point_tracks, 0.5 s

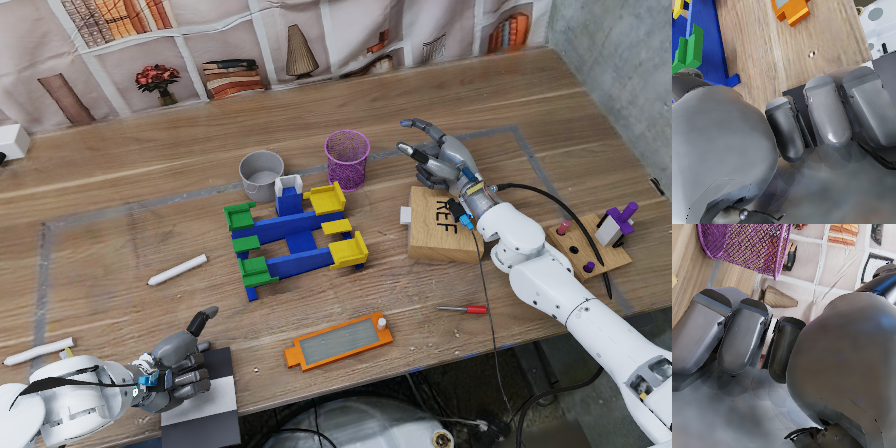R 119 -155 969, -97 -25 0, -13 52 -84, 94, tips -47 -117 228, -45 -227 228, -10 -145 131, 11 -149 125, 27 -153 115. L -198 181 849, 73 -34 59, -25 68 69, 94, tips -43 114 236, -45 224 234, -4 146 139, 19 148 135, 33 153 123. Camera 875, 0 -55 -83
0: (462.4, 157.1, 0.969)
1: (400.9, 129.5, 1.017)
2: (399.0, 153.0, 0.921)
3: (-0.047, -0.117, 0.228)
4: (-0.045, -0.227, 0.228)
5: (-0.010, -0.145, 0.131)
6: (0.011, -0.149, 0.125)
7: (0.027, -0.153, 0.115)
10: (144.9, 372.4, 0.778)
11: (211.8, 352.4, 0.888)
12: (217.7, 315.4, 0.809)
13: (-0.043, 0.114, 0.236)
14: (-0.045, 0.224, 0.234)
15: (-0.004, 0.146, 0.139)
16: (0.019, 0.148, 0.135)
17: (0.033, 0.153, 0.123)

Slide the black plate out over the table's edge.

10: (139.9, 366.5, 0.759)
11: (209.0, 348.1, 0.870)
12: (214.9, 308.8, 0.792)
